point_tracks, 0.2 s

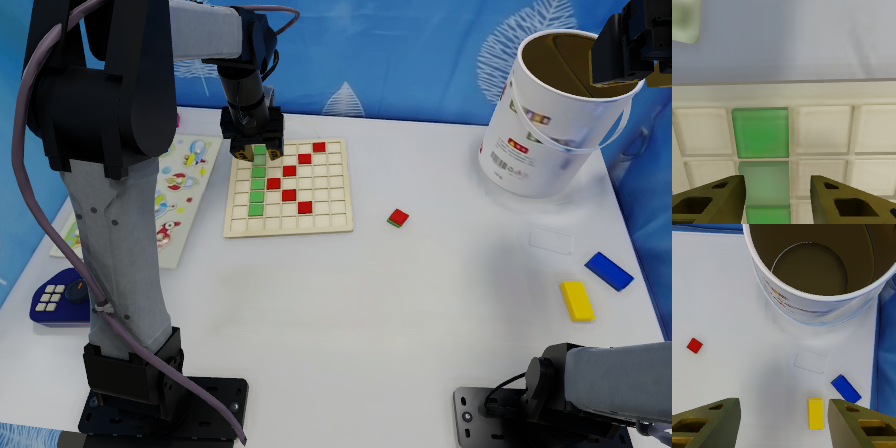R 293 -148 398, 2 13 99, 100 3 -2, 44. L -135 -126 725, 1 50 87, 100 -5 1, 30. Camera 554, -1 -55 -83
0: (754.9, -11.1, 0.279)
1: (599.2, 73.7, 0.399)
2: (664.4, 75.1, 0.397)
10: (247.6, 103.9, 0.620)
11: (275.1, 153.4, 0.725)
12: (247.2, 154.7, 0.724)

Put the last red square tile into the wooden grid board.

0: (754.7, -11.1, 0.279)
1: (598.4, 73.7, 0.399)
2: (664.8, 75.3, 0.397)
10: (241.3, 68.4, 0.565)
11: (274.0, 125.9, 0.670)
12: (243.7, 125.5, 0.673)
